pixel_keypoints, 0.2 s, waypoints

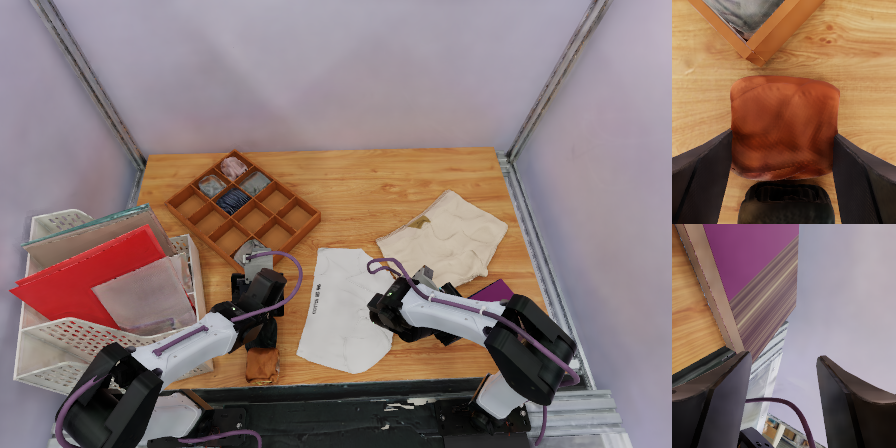R 298 215 877, 77 -5 64, 46 -65 -61, 50. L -184 180 978, -11 -22 97, 99 0 11, 63. Camera 979, 2 -52 -85

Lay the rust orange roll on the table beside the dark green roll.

R603666500625660502648634498 L424641501452605499409607502
